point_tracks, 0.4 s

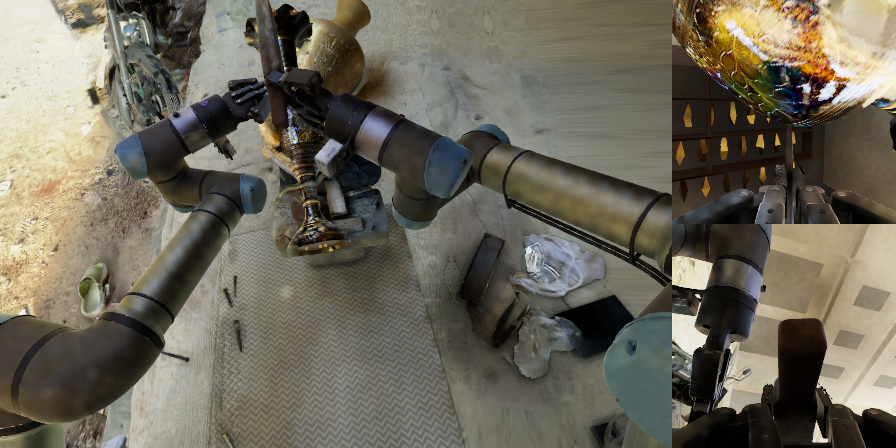R -91 -222 662, -81 -49 31, -14 -34 -93, 35. L -111 -275 804, 82 -53 23, -56 -64 54, 8. Camera 991, -13 -56 -82
0: (340.2, 116.7, 0.625)
1: (283.8, 96.8, 0.688)
2: (274.6, 74.5, 0.637)
10: (225.2, 112.3, 0.777)
11: (275.8, 80.6, 0.811)
12: (282.6, 86.9, 0.797)

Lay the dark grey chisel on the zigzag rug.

0: (358.5, 172.0, 0.550)
1: (302.6, 149.9, 0.628)
2: (296.1, 142.3, 0.612)
10: (225.1, 112.2, 0.777)
11: (276.6, 81.3, 0.809)
12: (281.5, 85.9, 0.799)
